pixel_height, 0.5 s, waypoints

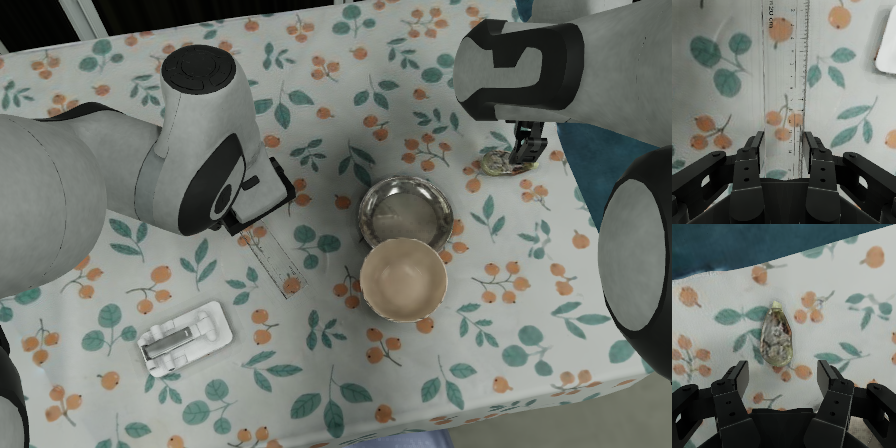R 259 768 478, 1 100 -1, -4 -1 -100, 61. L -130 803 371, -1 100 0, -82 -1 -58, 34. Camera 866, 0 91 41, 100 0 0

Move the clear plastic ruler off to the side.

R516134091501499501501 L245214058500503500466
